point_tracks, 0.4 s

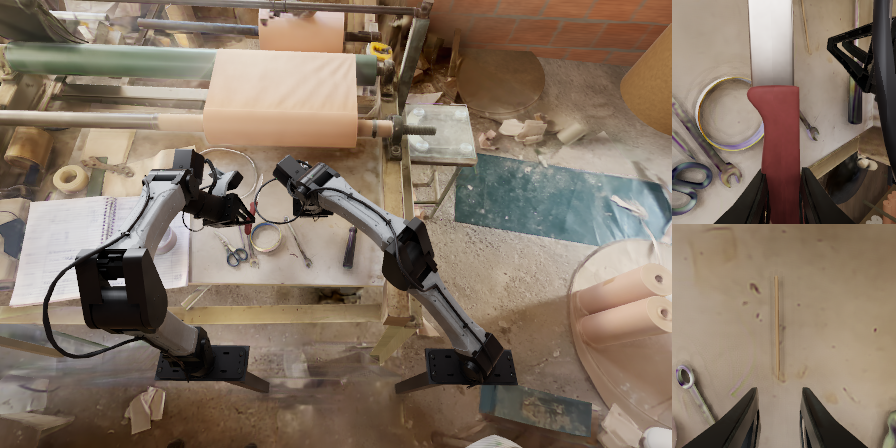R -59 -41 994, -2 14 99, 100 -3 3, 26. L -220 -11 893, 57 25 78, 82 -13 -56, 21. Camera 927, 2 -46 -89
0: (312.6, 200.2, 0.875)
1: (306.0, 209.5, 0.993)
2: (322.8, 209.0, 0.994)
10: (205.6, 205.4, 0.800)
11: (252.7, 218.4, 0.882)
12: (241.6, 220.6, 0.904)

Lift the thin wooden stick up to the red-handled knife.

0: (312.4, 198.9, 0.891)
1: (305.7, 208.1, 1.009)
2: (322.1, 207.7, 1.011)
10: (205.5, 205.4, 0.799)
11: (249.8, 219.0, 0.887)
12: (244.3, 220.1, 0.899)
